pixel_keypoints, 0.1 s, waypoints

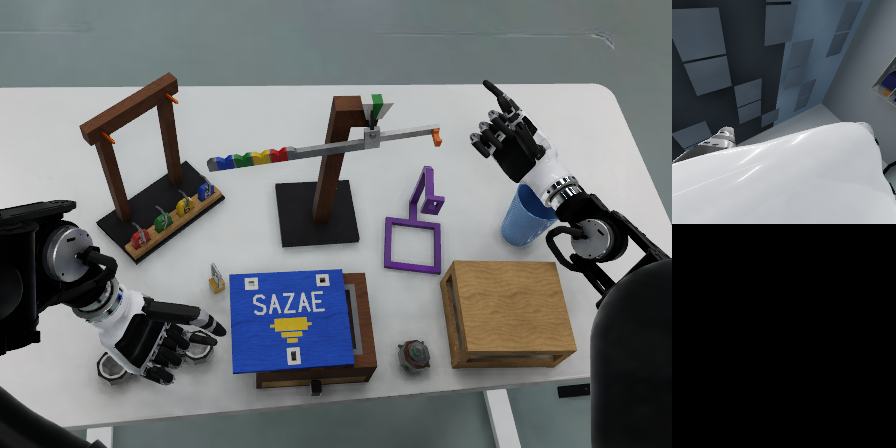R 220 -185 906, -39 -83 -40, -4 -41 91, 94, tips -44 97 190, -35 204 195, -49 123 148, -68 130 137, -88 137 128. L -151 140 797, 91 8 41, -40 42 82, 36, tips 36 108 189, 39 180 201, 43 125 148, 65 130 140, 85 134 133. Camera 850, 13 -50 -86

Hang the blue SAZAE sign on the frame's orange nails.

L294713540382695547391671558t500499500
